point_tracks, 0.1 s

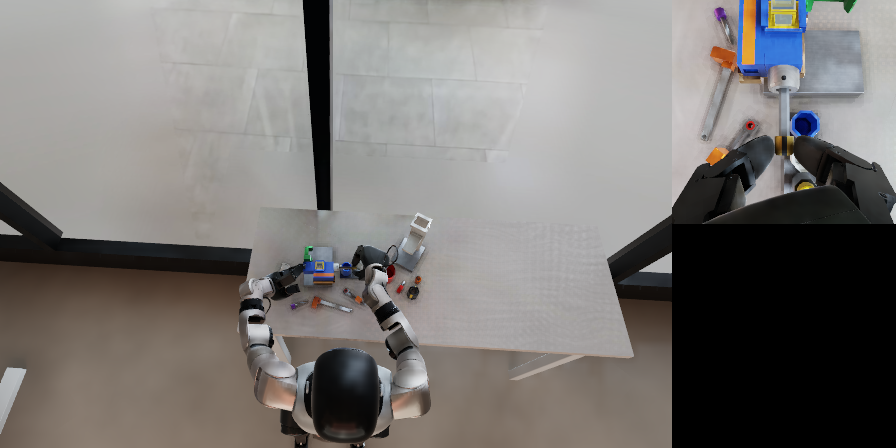R 61 134 1242, -50 40 77, 0 -88 47, 15, tips -11 72 126, -11 96 124, -47 42 59. L -110 137 1241, 87 -47 13, -13 4 99, 28, tips 7 66 124, 8 101 131, 45 42 56. Camera 1254, 1 -48 -88
0: (378.5, 254.3, 1.150)
1: (356.1, 273.2, 1.234)
2: (355.8, 262.6, 1.250)
3: (-0.011, 0.072, 0.126)
4: (-0.011, 0.096, 0.124)
5: (-0.047, 0.042, 0.059)
10: (264.9, 287.9, 1.225)
11: (299.8, 268.2, 1.265)
12: (300.4, 269.3, 1.217)
13: (0.007, 0.066, 0.124)
14: (0.008, 0.101, 0.131)
15: (0.045, 0.042, 0.056)

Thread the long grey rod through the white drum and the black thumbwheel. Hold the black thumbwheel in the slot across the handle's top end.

0: (376.6, 254.1, 1.149)
1: (354.3, 270.8, 1.236)
2: (354.2, 264.6, 1.246)
10: (264.9, 287.9, 1.225)
11: (299.8, 268.4, 1.258)
12: (300.3, 269.1, 1.224)
14: (0.008, 0.102, 0.131)
